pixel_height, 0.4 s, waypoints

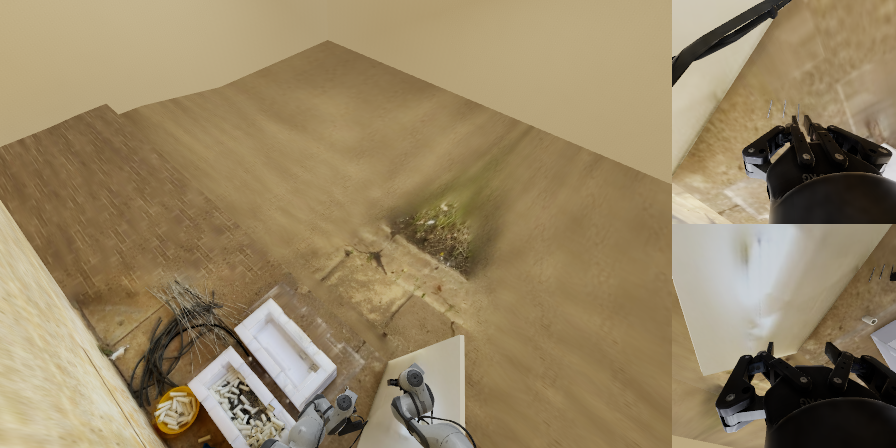R 330 1809 419, 0 99 17, -100 0 1, 88. L 40 1982 306, 1 100 0, -97 1 -26, 17. Camera 2026, 0 78 63, 100 0 0

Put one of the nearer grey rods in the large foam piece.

R401384217500500500499 L344417037500500500501
